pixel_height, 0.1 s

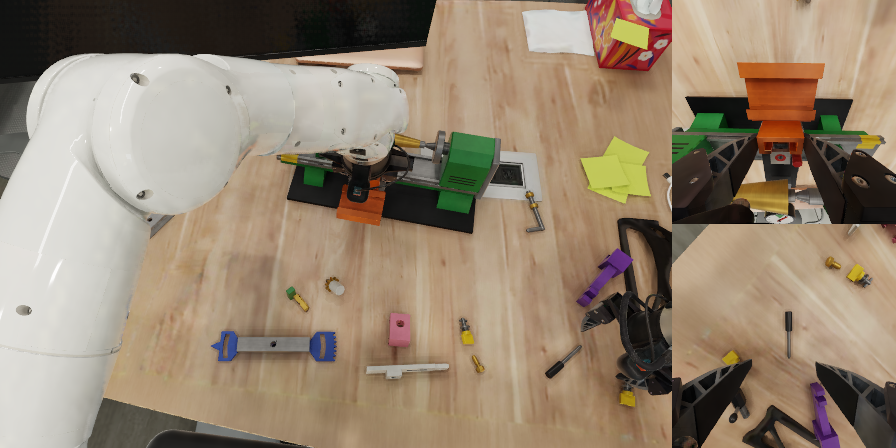R 424 729 168, -13 99 6, -55 -12 83, 80. L 55 676 460, 6 96 28, -98 0 20, 48. Camera 802, 0 88 47, 100 0 0

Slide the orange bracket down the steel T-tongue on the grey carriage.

R609349073500500500500 L367175126499500500456
